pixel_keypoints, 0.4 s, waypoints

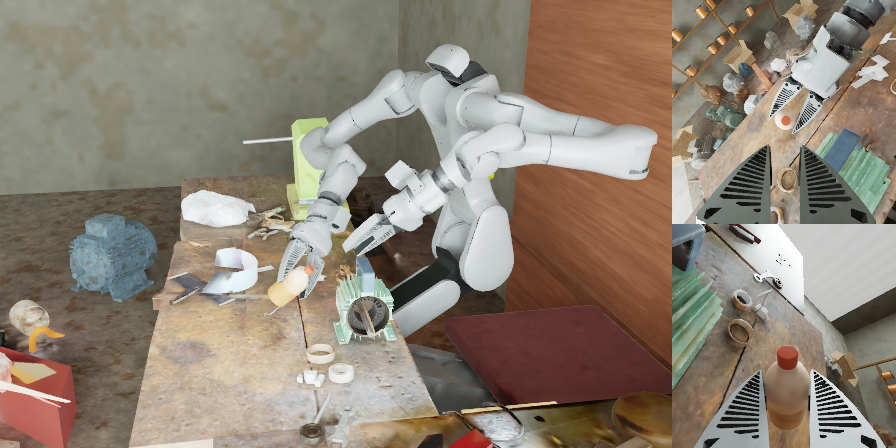R -98 140 1707, -32 76 -56, -68 -60 -43, 60. L 42 51 1640, -74 58 35, 55 22 80, 38. Camera 844, 0 -94 -34

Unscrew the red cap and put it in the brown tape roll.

R475530500464598495452583505 L517519532486567533470561530
